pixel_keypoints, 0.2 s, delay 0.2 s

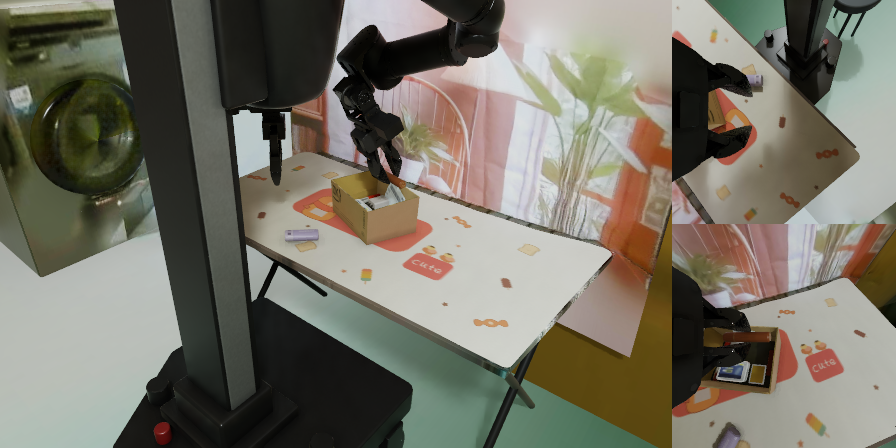R 138 -116 1260, 40 68 62, -77 61 -17, 20. L -152 -120 1306, 0 87 50, -7 -49 87, 57. Camera 672, 0 -87 -50

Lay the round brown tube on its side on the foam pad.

R539374514561423512553433514 L439365500442421502441442497
